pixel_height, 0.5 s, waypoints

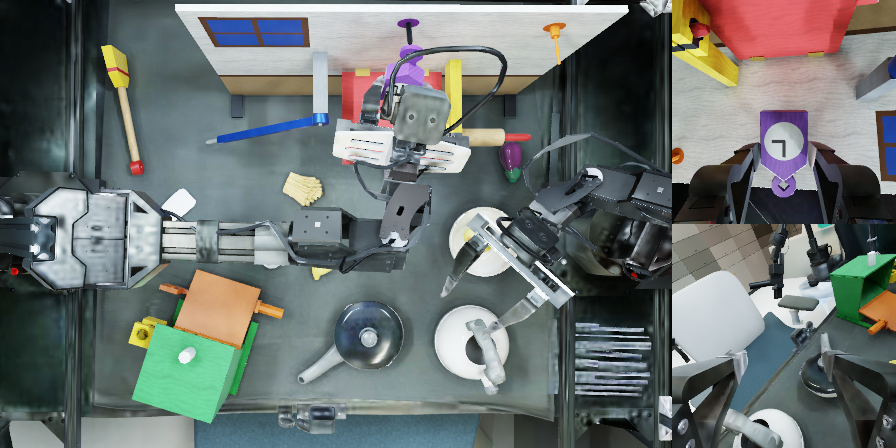R 189 646 -100, -66 21 -73, -63 37 68, 62. L 96 598 182, 12 42 90, -99 0 14, 46. Camera 868, 2 100 2, 100 -2 0

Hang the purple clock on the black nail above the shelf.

R467310222500500500501 L401082269501500499454
